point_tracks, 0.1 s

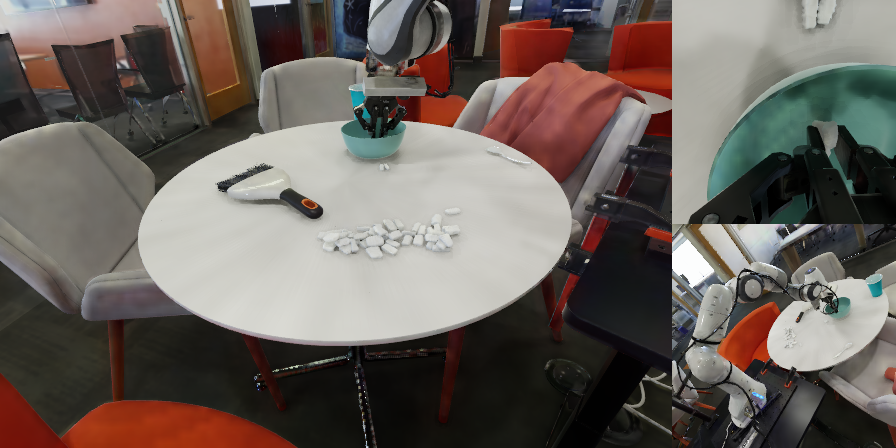R 107 -220 912, -1 78 63, -100 2 -5, 16. Camera 371, -7 -83 -55
0: (381.5, 93.0, 0.837)
1: (384.0, 139.6, 0.913)
2: (370.2, 139.7, 0.911)

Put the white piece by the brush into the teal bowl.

0: (380.2, 96.6, 0.849)
1: (379.5, 142.0, 0.926)
2: (372.0, 142.2, 0.925)
